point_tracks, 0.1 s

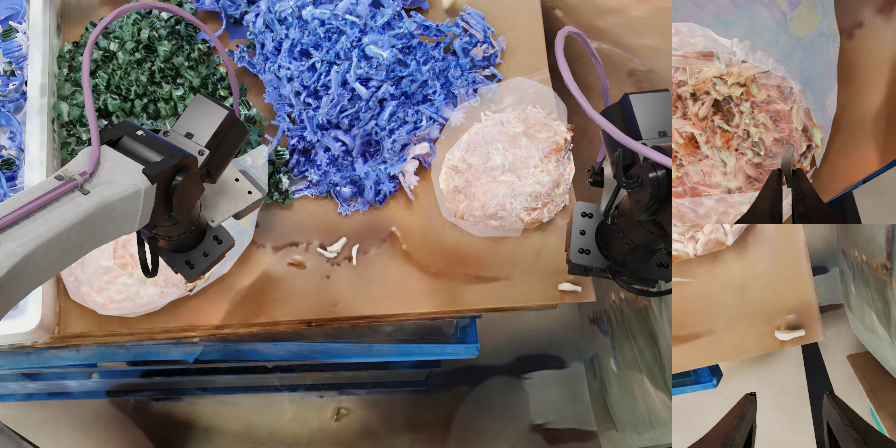R 280 45 791, 0 34 94, 98 17 -6, 33. L -167 30 840, -6 31 95, 70 69 -18, 4. Camera 854, 0 -36 -93
0: (637.1, 229.0, 0.678)
1: (569.4, 261.2, 0.793)
2: (618.8, 269.9, 0.790)
10: (174.6, 217.1, 0.726)
11: (197.7, 257.5, 0.837)
12: (183.6, 242.8, 0.842)

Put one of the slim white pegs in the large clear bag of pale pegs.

0: (635.3, 230.0, 0.682)
1: (569.1, 264.8, 0.796)
2: (617.5, 273.3, 0.792)
10: (157.1, 206.8, 0.728)
11: (184.2, 241.7, 0.842)
12: (175.7, 227.4, 0.846)
